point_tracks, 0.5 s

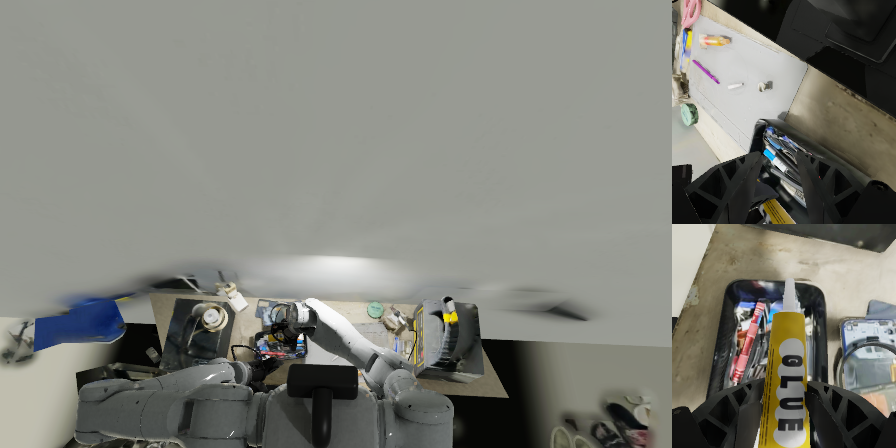R -191 415 1375, -42 50 75, -15 -86 49, 32. L -201 489 1285, 53 17 83, -71 62 33, 25. Camera 1485, 1 -50 -87
0: (295.5, 326.9, 1.285)
1: (285.0, 343.6, 1.363)
2: (283.8, 329.6, 1.388)
10: (253.0, 371.3, 1.186)
11: (273.5, 369.0, 1.293)
12: (282.2, 362.5, 1.278)

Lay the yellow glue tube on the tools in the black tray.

0: (293.2, 328.1, 1.307)
1: (283.2, 340.0, 1.394)
2: (282.9, 334.6, 1.403)
10: (254.1, 374.9, 1.178)
11: (272.2, 373.4, 1.287)
12: (281.4, 366.1, 1.277)
